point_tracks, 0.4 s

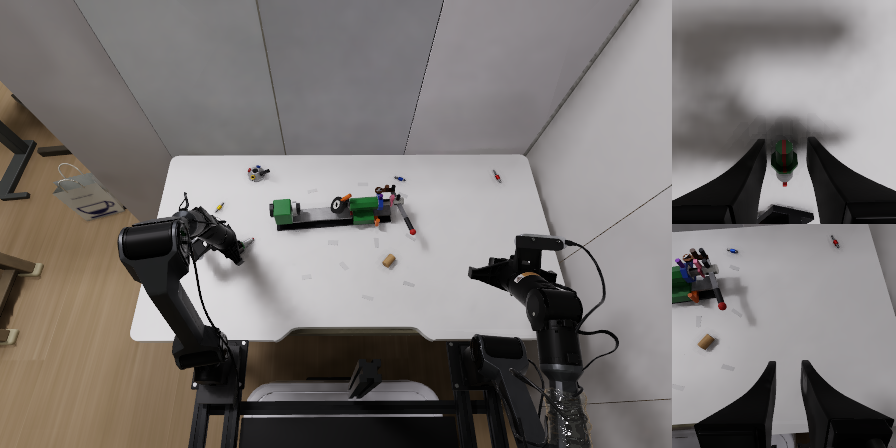R 345 83 809, 2 -21 98, 100 5 -1, 19. L -285 65 1081, 18 31 93, -58 -73 35, 32. Camera 1012, 0 -46 -89
0: (523.9, 283.6, 0.692)
1: (488.4, 262.5, 0.809)
2: (506.8, 263.5, 0.809)
10: (216.0, 234.9, 0.969)
11: (231.6, 240.0, 1.090)
12: (240.5, 253.6, 1.072)

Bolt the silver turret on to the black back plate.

10: (216.5, 234.9, 0.969)
11: (232.7, 240.8, 1.089)
12: (240.4, 252.8, 1.073)
